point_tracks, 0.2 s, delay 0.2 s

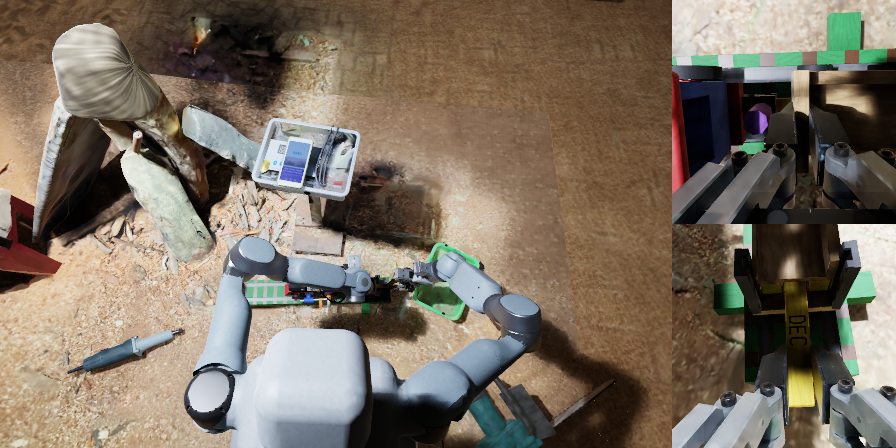R 206 241 1495, -60 33 72, 1 -90 43, 15. L 62 228 1477, 0 16 99, 100 0 0, 8. Camera 1568, 0 -40 -92
0: (412.3, 278.9, 1.408)
1: (389.4, 290.4, 1.487)
2: (388.9, 281.6, 1.502)
10: (353.4, 282.9, 1.359)
11: (355.7, 283.3, 1.477)
12: (348.4, 283.4, 1.477)

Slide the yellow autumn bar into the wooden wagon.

0: (411.7, 278.7, 1.408)
1: (388.8, 291.9, 1.484)
2: (388.2, 279.9, 1.504)
10: (353.5, 282.9, 1.359)
11: (354.7, 283.3, 1.477)
12: (349.5, 283.4, 1.477)
